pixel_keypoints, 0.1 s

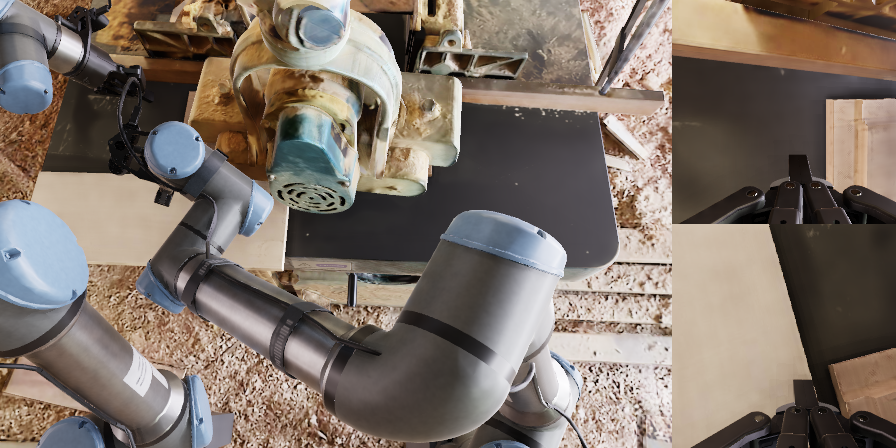R -319 -92 921, -34 3 94, 28 -95 13, 1. L -392 -267 984, 45 18 88, 89 -11 -43, 0. Camera 878, -3 -35 -94

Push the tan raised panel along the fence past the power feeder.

R338411505336431506338421505 L267265508322303506315307506
